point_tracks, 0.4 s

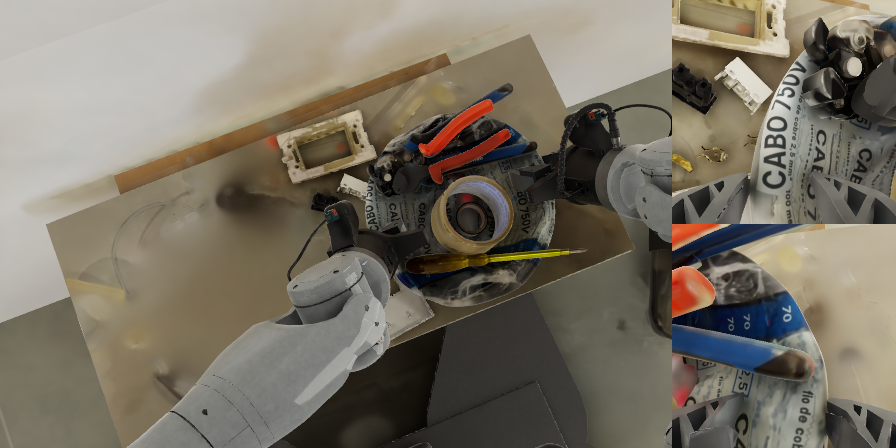R 246 -67 1231, -46 -14 88, 85 -37 38, 45. L 53 11 1216, 19 -31 93, 89 -34 -30, 31. Camera 1276, 0 -23 -97
0: (597.8, 180.6, 1.125)
1: (511.7, 179.9, 1.218)
2: (551.4, 161.7, 1.243)
10: (362.6, 267.6, 1.104)
11: (397.5, 226.2, 1.208)
12: (360.3, 240.1, 1.223)

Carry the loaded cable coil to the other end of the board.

0: (624.0, 170.3, 1.130)
1: (544.4, 166.3, 1.227)
2: (558.1, 159.7, 1.237)
10: (421.4, 241.4, 1.099)
11: (445.0, 203.7, 1.204)
12: (430.2, 209.0, 1.212)
